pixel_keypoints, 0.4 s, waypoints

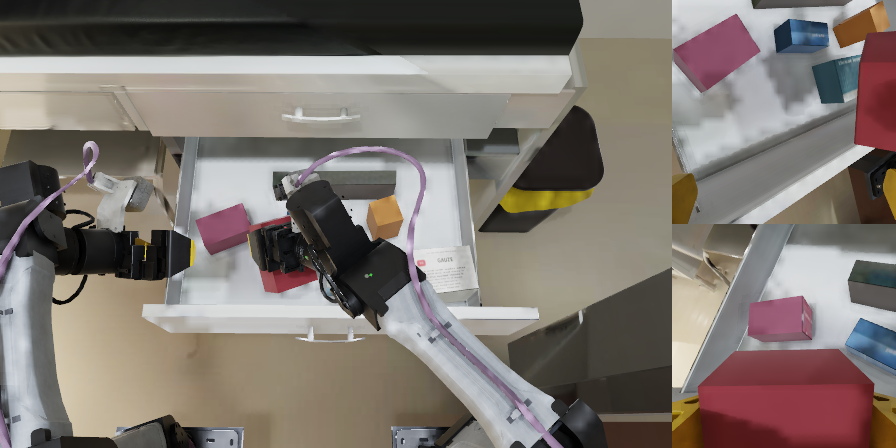R -79 12 753, -55 -19 82, 83 -25 50, 67. L -242 38 723, 57 3 82, 82 1 -57, 94. Camera 920, 1 -36 -93

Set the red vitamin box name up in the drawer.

R530566500465483456482495452 L319468560419450447402502501
